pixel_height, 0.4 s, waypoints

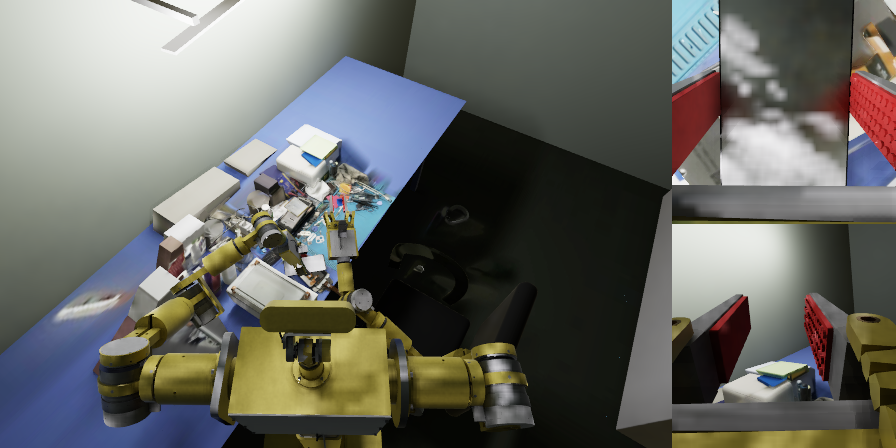R 13 982 782, -9 -26 96, 99 11 12, 34. L -106 1275 697, 34 94 7, 20 0 -98, 71. Camera 1312, 1 82 57, 100 -1 0

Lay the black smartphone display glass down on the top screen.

R338200330500500500502 L306265034500500500512
